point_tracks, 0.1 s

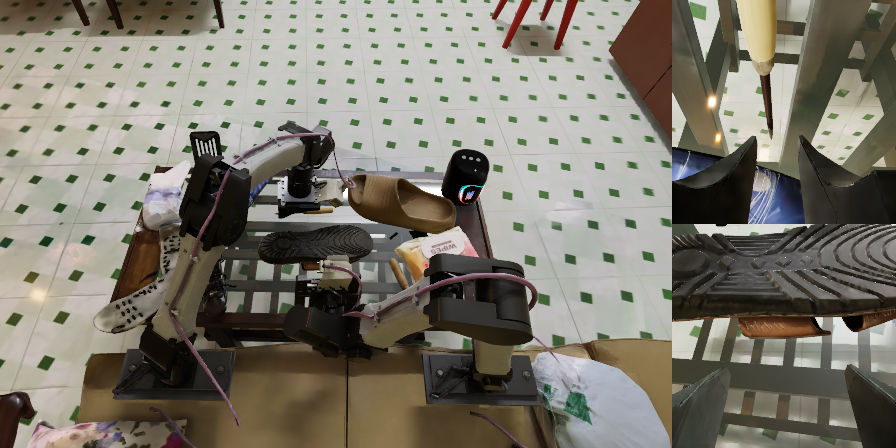R -34 127 871, -15 -64 75, 98 -1 19, 80. L -133 -35 998, -12 54 84, 8 84 -53, 28. Camera 948, 2 -54 -84
0: (328.2, 326.5, 0.781)
1: (298.2, 282.0, 0.861)
2: (342.7, 280.3, 0.880)
10: (284.3, 180.6, 0.898)
11: (284.0, 218.1, 0.985)
12: (283.7, 202.5, 1.011)

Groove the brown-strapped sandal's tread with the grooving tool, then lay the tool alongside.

0: (328.2, 326.5, 0.781)
1: (298.0, 282.0, 0.861)
2: (342.8, 280.2, 0.881)
10: (281.1, 168.0, 0.854)
11: (284.0, 205.4, 0.949)
12: (283.9, 188.6, 0.971)
